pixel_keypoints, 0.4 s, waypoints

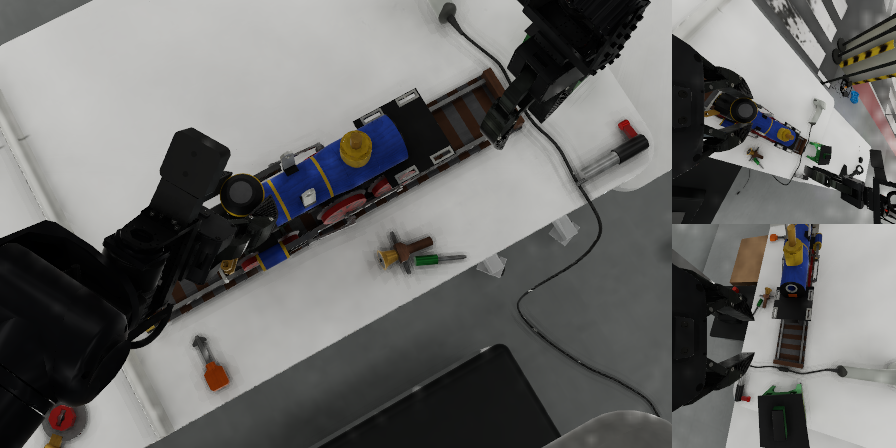R 218 -116 1003, -9 40 91, 80 -52 31, 65. L -102 -33 925, 30 -32 90, 86 49 -11, 49. Camera 1101, 0 -21 -98

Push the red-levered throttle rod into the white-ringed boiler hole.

R771283540725405533752319540 L362508500420465503400448497
